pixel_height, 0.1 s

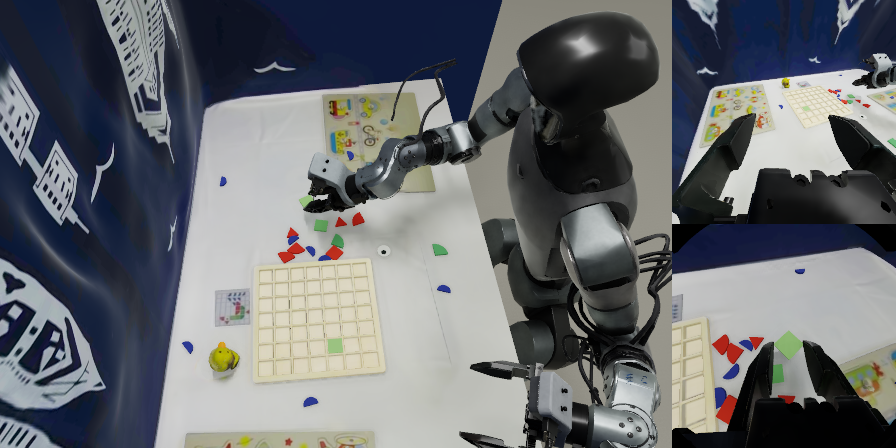R -49 799 601, -76 62 21, 25 -2 97, 32. L 175 672 186, -92 24 30, 30 -2 95, 82. Camera 854, 0 83 56, 100 0 0

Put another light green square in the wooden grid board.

R310199059499500501496 L474400183
